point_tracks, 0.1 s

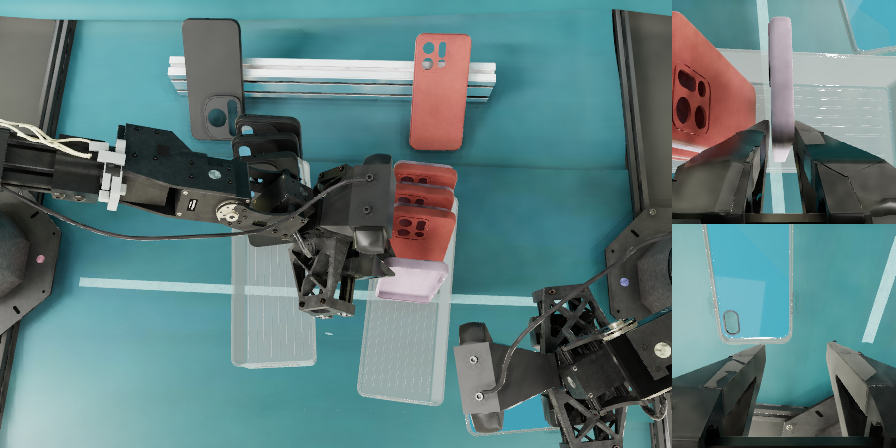R 227 151 629, 4 27 96, -9 -96 27, 34. L 54 43 651, 70 35 62, -13 92 -38, 11. Camera 790, -2 -28 -96
0: (593.1, 362.0, 0.514)
1: (555.1, 393.1, 0.622)
2: (545.5, 341.2, 0.636)
10: (304.7, 224.7, 0.577)
11: (383.9, 277.0, 0.645)
12: (386.6, 250.1, 0.657)

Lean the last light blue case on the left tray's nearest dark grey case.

0: (595.2, 366.3, 0.514)
1: (558.8, 398.3, 0.622)
2: (548.8, 345.7, 0.637)
10: (305.7, 220.3, 0.578)
11: (385.3, 268.6, 0.647)
12: (387.0, 251.5, 0.655)
